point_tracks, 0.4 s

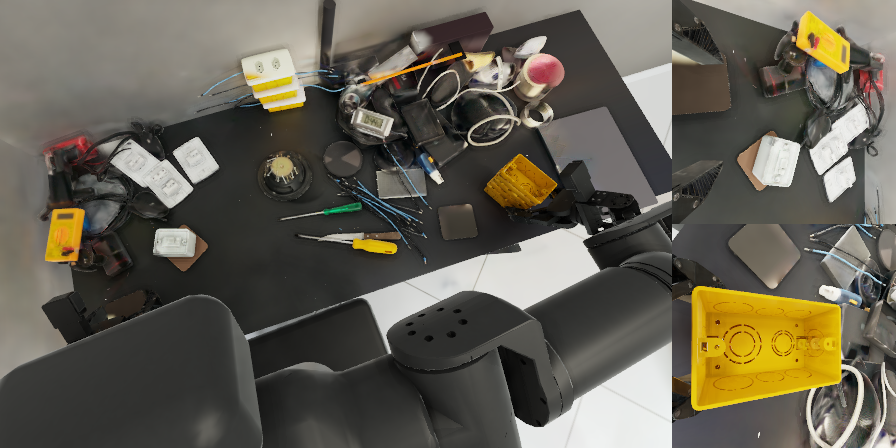R 464 -63 900, -41 -19 89, 71 -68 18, 67. L -446 162 768, -19 -37 91, 95 -30 8, 105. Camera 887, 0 -25 -97
0: (564.1, 205.9, 0.793)
1: (507.2, 210.7, 0.892)
2: (528.0, 187.9, 0.908)
10: (110.4, 334.6, 0.659)
11: (159.9, 289.3, 0.773)
12: (103.0, 307.7, 0.763)

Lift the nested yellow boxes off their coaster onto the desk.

0: (563.6, 206.3, 0.794)
1: (508.4, 209.6, 0.894)
2: (525.9, 190.3, 0.907)
10: (110.3, 334.5, 0.659)
11: (159.8, 289.3, 0.773)
12: (103.1, 307.6, 0.763)
